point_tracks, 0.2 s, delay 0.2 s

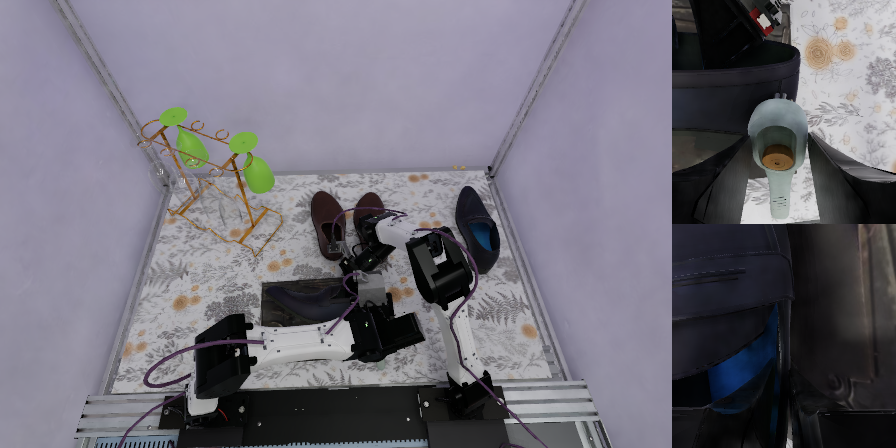R 32 205 989, -70 70 16, 15 -7 99, 9. L 95 225 884, 9 -26 96, 98 -12 -13, 42. Camera 973, 0 -56 -83
0: (378.6, 268.7, 0.970)
1: (346.8, 299.9, 0.975)
2: (348.1, 297.0, 1.003)
10: (375.2, 343.8, 0.768)
11: (387.4, 314.4, 0.880)
12: (362.1, 316.6, 0.888)

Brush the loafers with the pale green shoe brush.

0: (379.2, 269.3, 0.968)
1: (348.7, 300.8, 0.980)
2: (349.7, 298.8, 1.000)
10: (345.1, 344.9, 0.775)
11: (342.0, 317.2, 0.892)
12: (334.0, 317.9, 0.889)
